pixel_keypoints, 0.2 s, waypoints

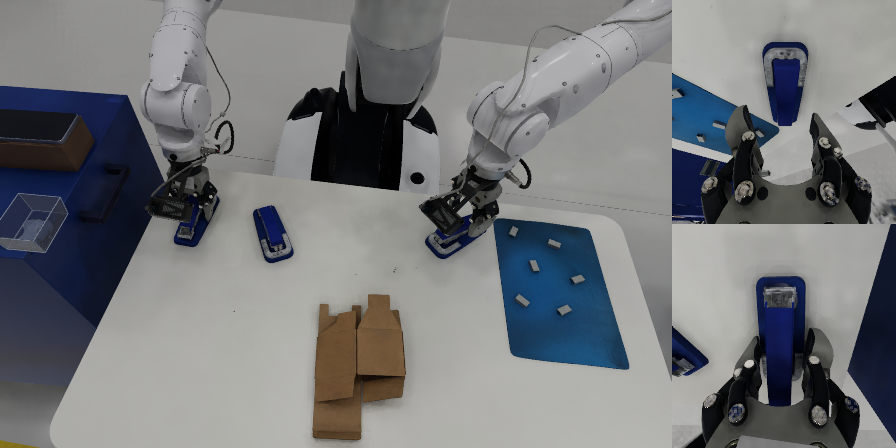R -295 -22 891, -8 76 64, -98 -17 9, 55. L 254 -13 837, -2 59 81, -55 -68 48, 67. Camera 729, 3 -59 -81

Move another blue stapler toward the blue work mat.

R351407492373484494346478492 L646429500612467502645515498
